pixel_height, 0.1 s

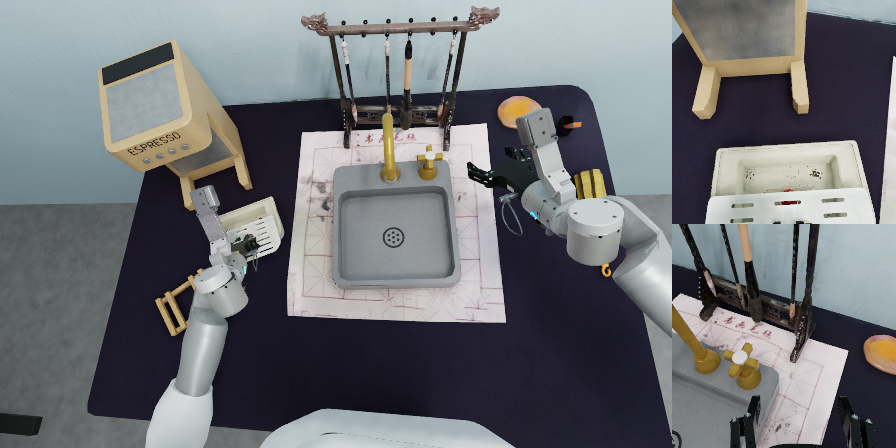R 198 671 361, -28 56 78, 94 -1 34, 72. L -351 799 266, -21 77 61, 95 1 32, 13. Camera 860, -15 93 34, 99 16 0

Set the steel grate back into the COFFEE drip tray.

R491160190500500500501 L243240063501500500495
